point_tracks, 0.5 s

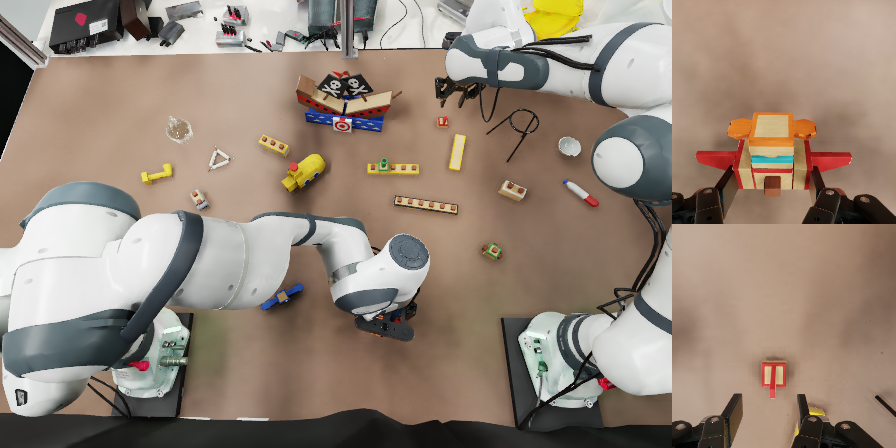R 351 -368 995, 5 32 95, 100 3 -6, 48. L 116 230 839, -2 53 85, -97 -22 12, 63. Camera 946, -4 -32 -95
0: (464.3, 73.3, 0.882)
1: (440.1, 103.0, 0.997)
2: (463.0, 103.3, 0.993)
10: (388.4, 297.9, 0.737)
11: (365.4, 309.6, 0.844)
12: (397.1, 317.8, 0.834)

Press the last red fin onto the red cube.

0: (464.3, 73.2, 0.882)
1: (440.0, 102.9, 0.997)
2: (463.1, 103.2, 0.993)
10: (361.8, 317.1, 0.717)
11: (362.8, 302.0, 0.838)
12: (375.7, 313.2, 0.828)
